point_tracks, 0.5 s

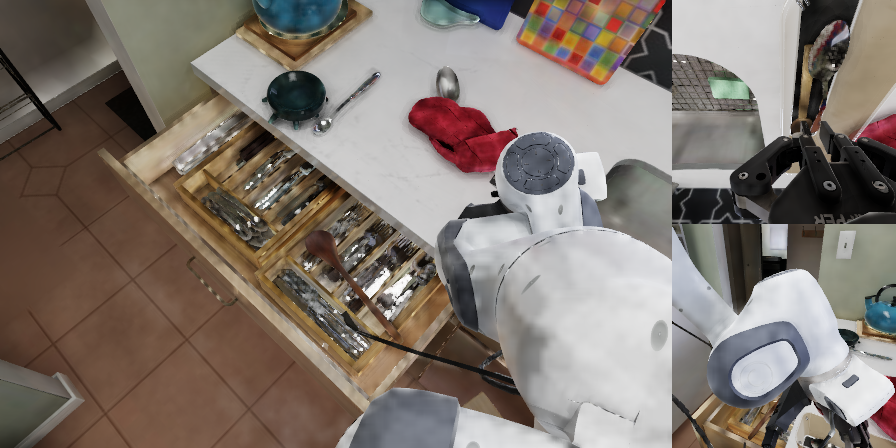R 335 -34 788, 36 9 93, -73 -59 34, 19. Camera 952, -2 -49 -87
0: (530.0, 194.4, 0.676)
1: (537.6, 211.1, 0.781)
2: (517.7, 198.2, 0.794)

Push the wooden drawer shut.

0: (520.4, 188.8, 0.617)
1: (530.1, 207.7, 0.722)
2: (508.6, 193.7, 0.736)
